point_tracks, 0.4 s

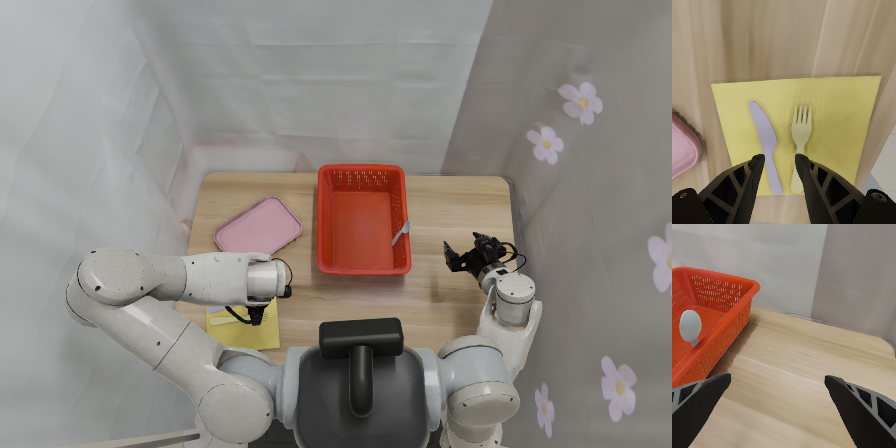R 330 47 1143, -24 -50 83, 95 -29 10, 82. L -222 210 1154, -23 38 90, 7 92 -38, 27. Camera 1228, -1 -39 -92
0: (484.2, 268.4, 1.043)
1: (442.5, 247.5, 1.137)
2: (478.1, 236.3, 1.148)
10: (255.8, 291.2, 1.047)
11: (253.1, 311.0, 1.145)
12: (253.2, 293.4, 1.163)

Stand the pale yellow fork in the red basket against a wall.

10: (242.9, 303.4, 1.062)
11: (236.7, 322.8, 1.156)
12: (237.1, 305.1, 1.175)
